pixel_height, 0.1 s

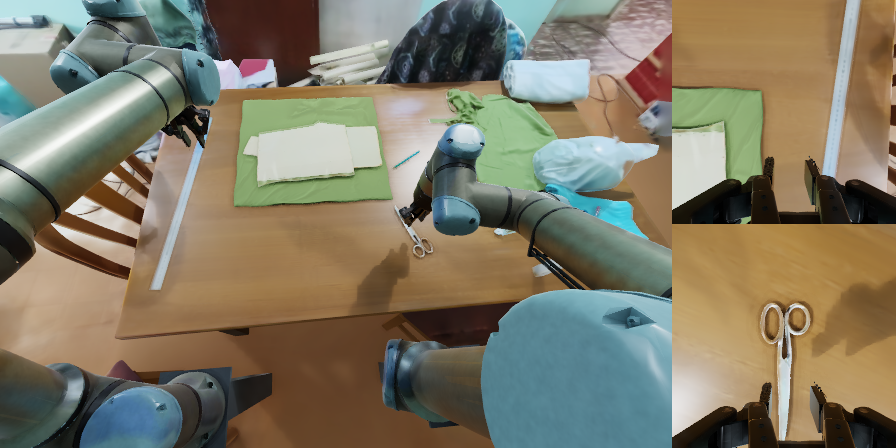R 244 685 358, 0 100 0, -89 0 -45, 37. L -345 557 509, 0 100 0, -100 0 -9, 31. Camera 757, 3 90 44, 100 -3 0

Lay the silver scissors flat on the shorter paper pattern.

R415221069500500500501 L195141200
